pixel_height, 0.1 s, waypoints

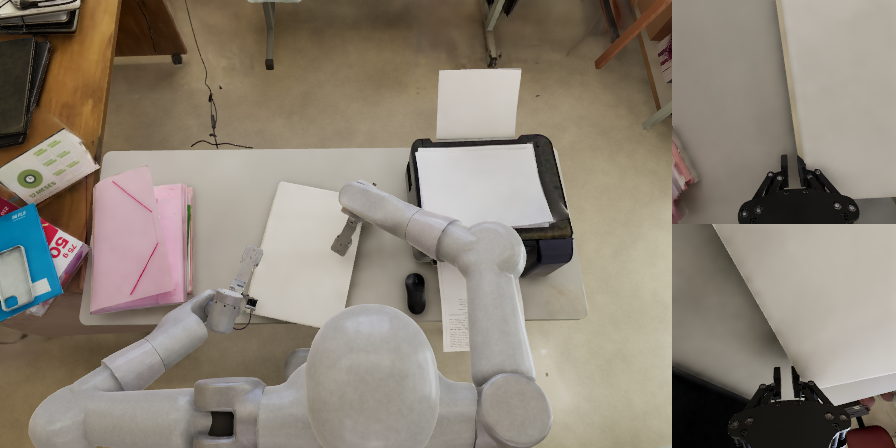R 86 1297 504, 15 95 27, -86 -1 50, 13. L -257 1305 261, -3 95 32, 95 13 -29, 12. Camera 1328, -1 94 34, 100 1 0

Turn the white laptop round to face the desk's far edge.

R358204031507480502502 L257309024494487496503
